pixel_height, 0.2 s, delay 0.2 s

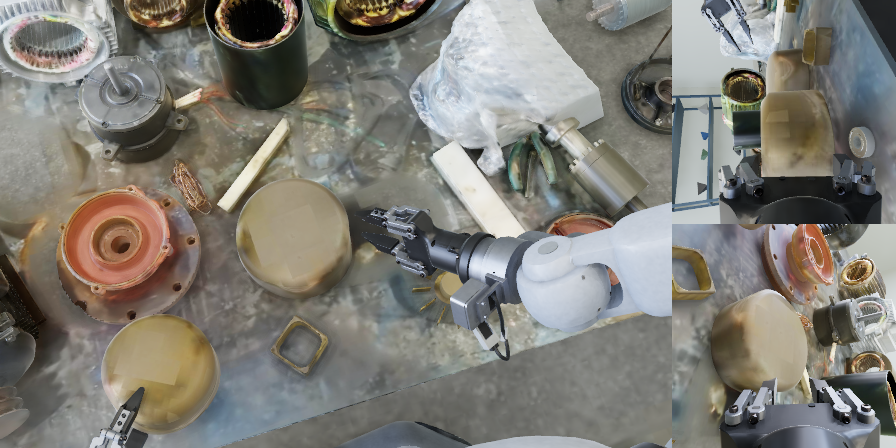R 40 865 324, -72 53 45, -28 -81 52, 37. L -248 893 88, 32 26 91, -7 97 -25, 75. Camera 1000, 0 94 35, 100 0 0

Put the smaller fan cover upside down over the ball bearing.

R367221120484520491504 L143405105500501501481
